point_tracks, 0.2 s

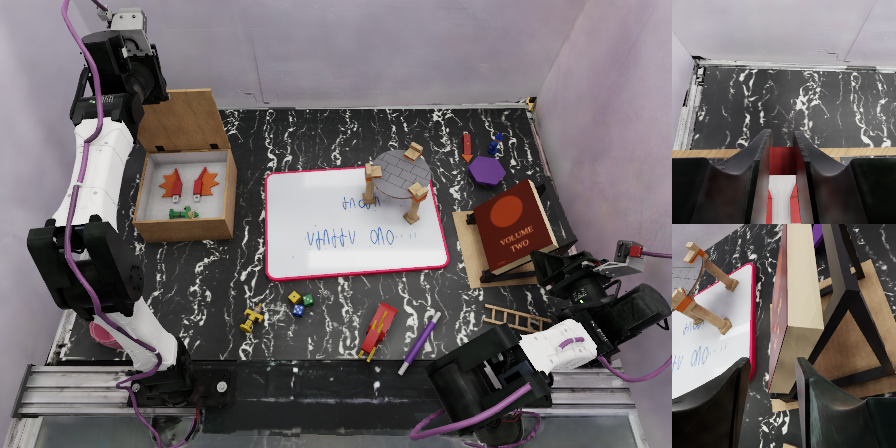R 405 63 868, -12 -76 63, 84 26 47, 35. L -353 -282 880, -5 -60 80, 100 -5 2, 18. Camera 930, 1 -51 -86
0: (572.6, 311.6, 0.792)
1: (535.7, 253.3, 0.855)
2: (553.5, 259.8, 0.882)
10: (138.1, 104.6, 0.785)
11: (166.4, 80.3, 0.881)
12: (146.9, 81.0, 0.880)

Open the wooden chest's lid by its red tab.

0: (572.6, 311.6, 0.792)
1: (535.7, 253.2, 0.855)
2: (553.6, 259.8, 0.882)
10: (141.6, 93.8, 0.801)
11: (167.4, 70.1, 0.895)
12: (150.1, 70.9, 0.894)
